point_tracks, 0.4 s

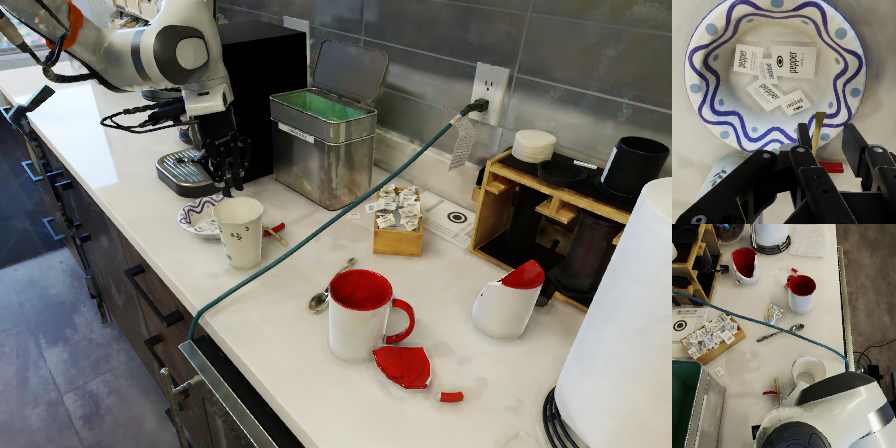R -210 -73 923, 13 88 46, 59 -45 67, 31. Camera 533, 1 -83 -55
0: (217.2, 130.4, 0.867)
1: (222.7, 193.1, 0.905)
2: (241.3, 183.3, 0.940)

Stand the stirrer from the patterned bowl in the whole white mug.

0: (219.0, 135.3, 0.870)
1: (224.4, 197.5, 0.908)
2: (242.7, 187.8, 0.942)
